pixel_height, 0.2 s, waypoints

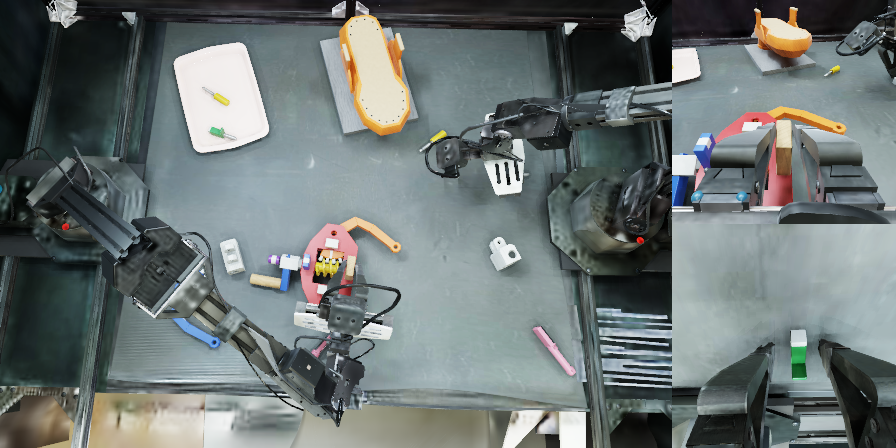R 329 921 368, 27 96 0, -2 0 100, 33. L 31 851 172, 15 26 95, 99 -1 -16, 14. Camera 937, 1 96 28, 100 -1 0

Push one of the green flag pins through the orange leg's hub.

R506174015500500500467 L350268086500500500486
